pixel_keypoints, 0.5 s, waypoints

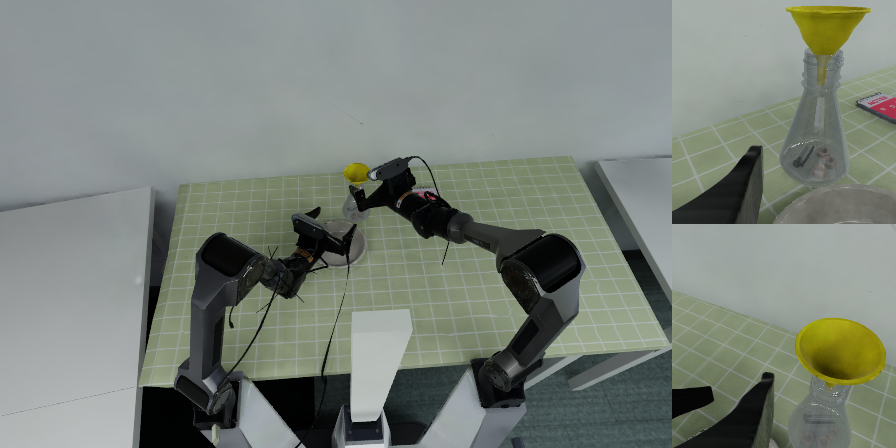R 87 -104 963, -46 -42 78, 86 -43 28, 100. L -3 -9 1010, 51 -63 58, 86 42 -30, 100. Camera 930, -3 -56 -82

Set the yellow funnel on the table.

R548449557504435555539412548 L473542500519510500479480500
